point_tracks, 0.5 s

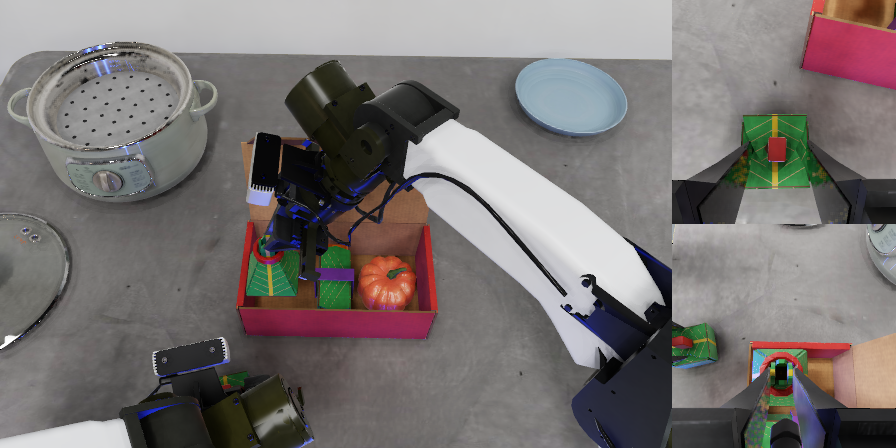R -70 17 609, -58 46 67, 1 -82 57, 15. L -124 198 621, -13 1 99, 97 -19 13, 37. Camera 689, 1 -57 -82
0: (335.6, 184.3, 0.529)
1: (272.2, 252.3, 0.599)
2: (274.6, 225.9, 0.619)
10: (218.1, 436.0, 0.502)
11: (252.4, 391.2, 0.625)
12: (202.3, 402.7, 0.617)

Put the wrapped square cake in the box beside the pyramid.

0: (338.0, 195.4, 0.555)
1: (277.6, 253.8, 0.630)
2: (278.8, 239.4, 0.641)
10: (215.6, 438.4, 0.503)
11: (232.0, 396.2, 0.623)
12: (214.4, 400.1, 0.620)
